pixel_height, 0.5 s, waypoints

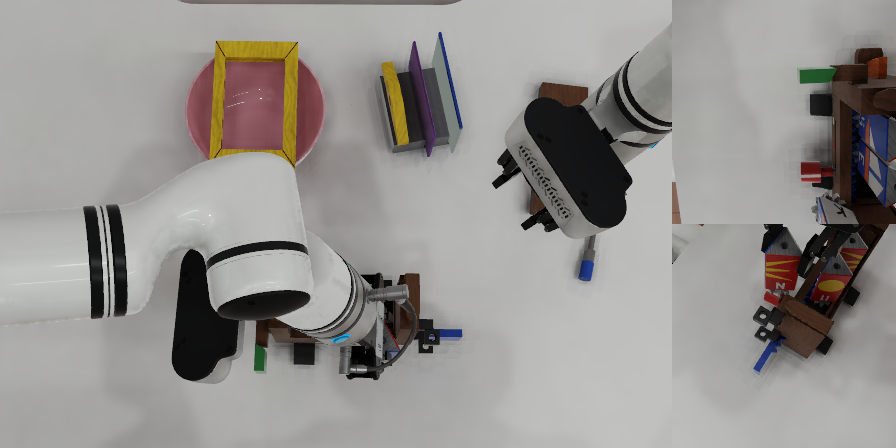R 168 771 239, -25 97 -5, -55 -10 83, 39. L 39 793 116, 26 97 -2, 5 0 100, 28. Camera 950, 0 96 27, 100 0 0

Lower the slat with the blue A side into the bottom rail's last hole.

R522198179500500500499 L379302153500504499472
